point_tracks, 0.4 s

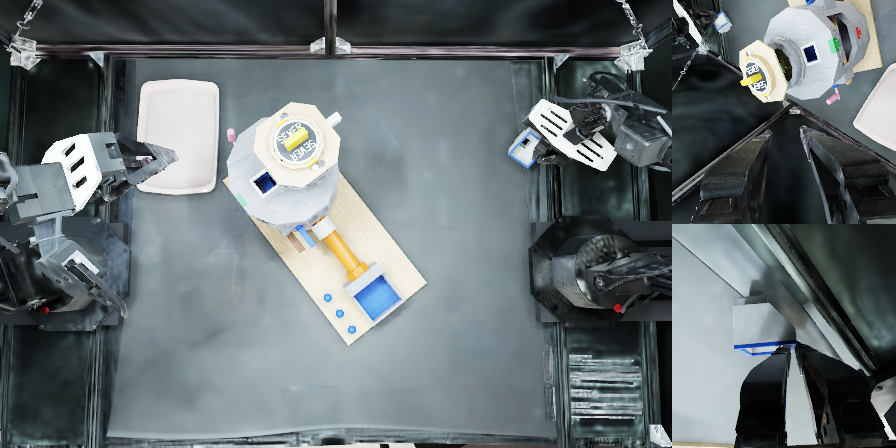R 377 -126 820, -3 13 99, 79 61 -6, 3. L -198 -70 501, 61 -19 77, -74 22 64, 24. Camera 846, 2 -10 -99
0: (576.2, 134.5, 0.701)
1: (534.4, 152.6, 0.820)
2: (544.5, 159.9, 0.819)
10: (42.3, 173.2, 0.409)
11: (152.0, 167.9, 0.515)
12: (170.7, 156.1, 0.487)

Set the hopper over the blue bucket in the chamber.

0: (573.7, 134.8, 0.657)
1: (526.7, 154.3, 0.776)
2: (537.2, 158.7, 0.777)
10: (100.9, 154.5, 0.486)
11: (182.8, 176.3, 0.596)
12: (198.6, 151.3, 0.577)
